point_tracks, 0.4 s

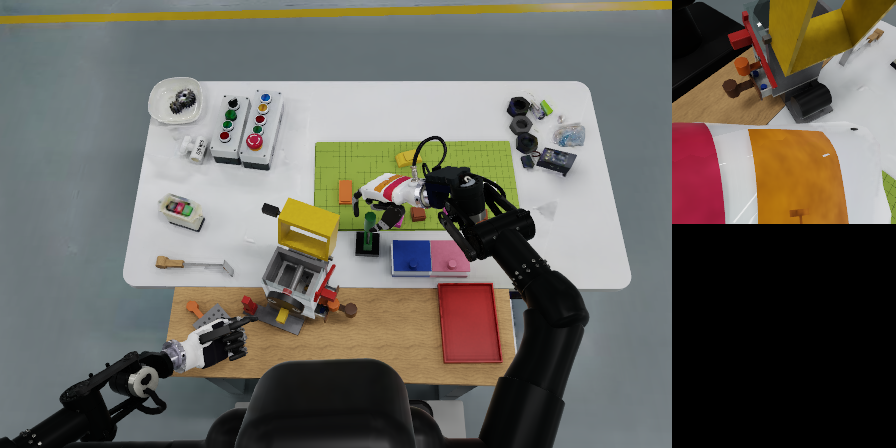R 59 -4 1113, -58 72 39, -65 -69 31, 38, tips -71 108 181, -80 174 201, -69 120 145, -87 120 134, -108 124 127. L -171 194 1085, 83 -55 -10, 18 9 98, 35, tips -1 139 171, 4 197 183, 17 144 132, 32 153 122, 53 161 116. Camera 1207, -2 -41 -91
0: (400.6, 178.7, 1.066)
1: (373.7, 231.9, 1.104)
2: (355.2, 212.6, 1.122)
3: (-0.071, 0.108, 0.181)
4: (-0.080, 0.174, 0.201)
5: (-0.069, 0.120, 0.145)
6: (-0.087, 0.120, 0.134)
7: (-0.108, 0.124, 0.127)
10: (203.2, 351.0, 1.096)
11: (255.6, 318.9, 1.112)
12: (246.6, 321.1, 1.058)
13: (-0.001, 0.139, 0.171)
14: (0.004, 0.197, 0.183)
15: (0.017, 0.144, 0.132)
16: (0.032, 0.153, 0.122)
17: (0.053, 0.161, 0.116)

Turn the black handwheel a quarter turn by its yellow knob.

0: (400.7, 178.8, 1.066)
1: (374.7, 232.9, 1.103)
2: (354.3, 211.6, 1.123)
3: (-0.071, 0.109, 0.181)
10: (218.3, 358.3, 1.108)
11: (266.9, 321.1, 1.126)
12: (255.1, 321.0, 1.069)
